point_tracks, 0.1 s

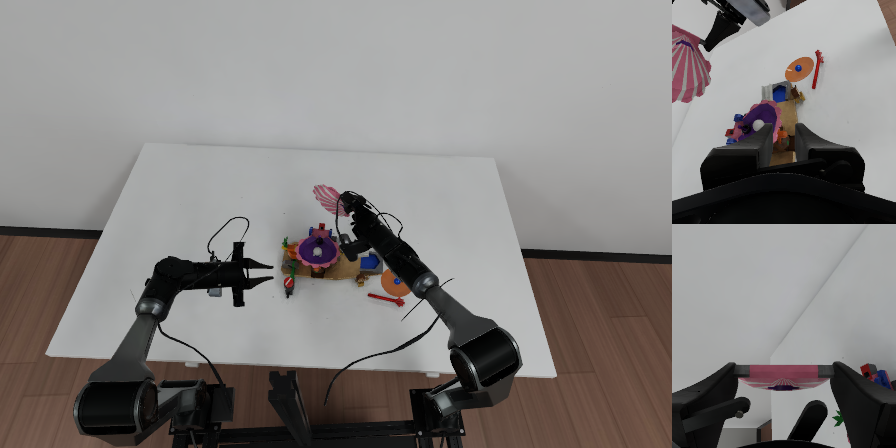R 38 -43 948, -46 -55 70, 38 59 71, 76. L -165 116 885, 79 4 62, 3 99 -10, 18. Camera 1053, 3 -57 -82
0: (376.0, 233.8, 0.864)
1: (344.2, 195.0, 0.914)
2: (357.3, 218.4, 0.982)
10: (217.1, 275.1, 0.811)
11: (266.7, 280.7, 0.883)
12: (266.6, 264.7, 0.887)

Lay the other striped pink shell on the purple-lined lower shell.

0: (376.8, 248.7, 0.848)
1: (336.0, 219.2, 0.891)
2: (347.2, 224.3, 0.936)
10: (231.8, 271.4, 0.828)
11: (280.8, 279.4, 0.891)
12: (280.8, 263.4, 0.898)
